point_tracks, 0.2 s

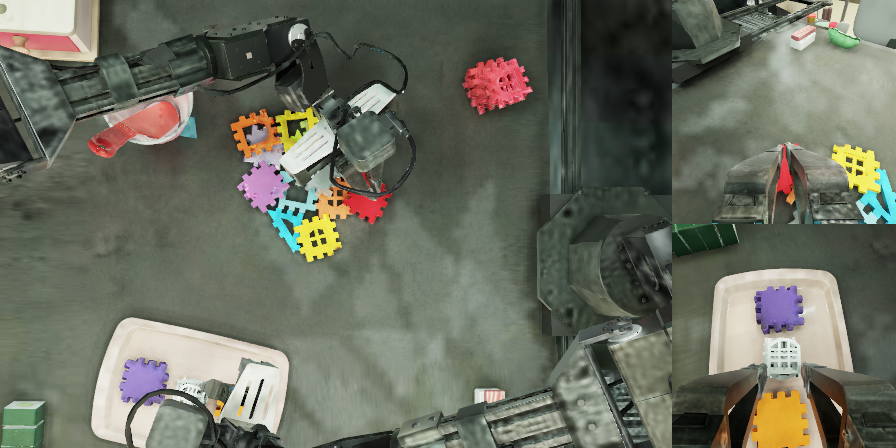R -156 209 760, -61 -13 78, 30 -95 8, 27. L 46 -41 800, 44 69 57, -78 61 -13, 0. Camera 840, 13 -4 -99
0: (255.4, 442.5, 0.667)
1: (196.0, 422.2, 0.758)
2: (208.7, 383.1, 0.762)
10: (329.6, 113.6, 0.731)
11: (366.9, 195.5, 0.798)
12: (379.5, 185.7, 0.801)

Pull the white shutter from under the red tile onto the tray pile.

0: (253.8, 443.4, 0.667)
1: (194.1, 421.5, 0.758)
2: (205.3, 386.5, 0.761)
10: (329.6, 113.6, 0.731)
11: (366.8, 195.5, 0.798)
12: (379.4, 185.8, 0.801)
